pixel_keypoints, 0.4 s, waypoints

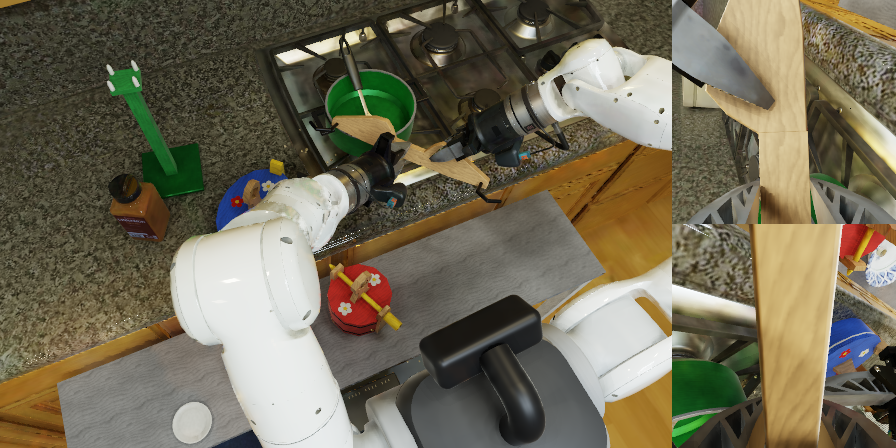R 189 -130 958, -72 33 61, -41 51 -76, 16. L 135 -135 972, 63 -39 67, -21 75 62, 28. Camera 977, 0 -46 -89

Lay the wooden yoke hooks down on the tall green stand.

R657355500601394494598401506 L534425499566416505576374494
